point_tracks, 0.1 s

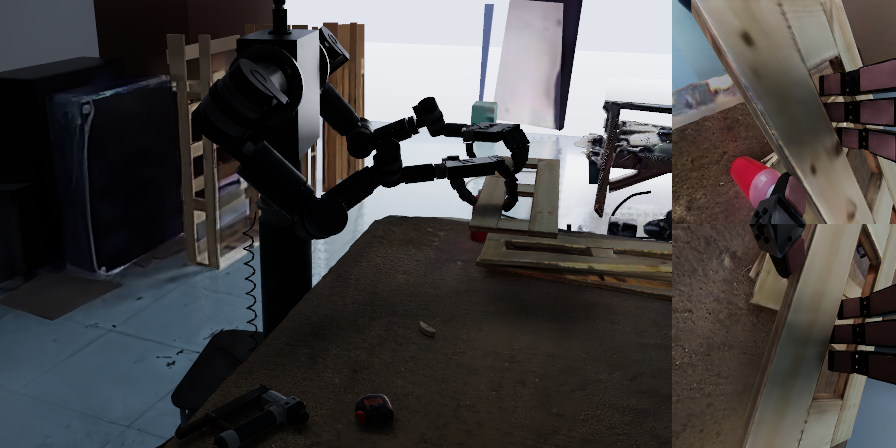R 444 -68 2165, 60 11 80, 71 39 -59, 54, tips -43 85 161, -14 161 186, -26 177 156, -26 188 122. L 547 -188 2496, -15 68 -72, -98 -18 4, 57, tips -33 -92 162, -8 -172 181, -28 -181 147, -31 -191 114. Base. Camera 919, 0 -94 -34
0: (469.1, 194.7, 2.070)
1: (477.2, 196.1, 2.187)
2: (498.3, 205.4, 2.143)
3: (-0.043, 0.085, 0.161)
4: (-0.014, 0.161, 0.186)
5: (-0.026, 0.177, 0.156)
6: (-0.026, 0.188, 0.122)
10: (497.7, 146.9, 2.582)
11: (486.7, 166.4, 2.498)
12: (509.2, 170.4, 2.495)
13: (-0.033, -0.092, 0.162)
14: (-0.008, -0.172, 0.181)
15: (-0.028, -0.181, 0.147)
16: (-0.031, -0.191, 0.114)
base: (0.000, 0.000, 0.000)

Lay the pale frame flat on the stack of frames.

0: (469.1, 194.8, 2.070)
1: (477.5, 196.2, 2.186)
2: (497.9, 205.3, 2.144)
4: (-0.014, 0.162, 0.187)
5: (-0.025, 0.177, 0.156)
10: (497.7, 146.9, 2.582)
11: (486.9, 166.5, 2.498)
12: (509.0, 170.4, 2.495)
13: (-0.033, -0.093, 0.162)
14: (-0.007, -0.173, 0.181)
15: (-0.027, -0.181, 0.147)
base: (0.006, 0.008, -0.002)
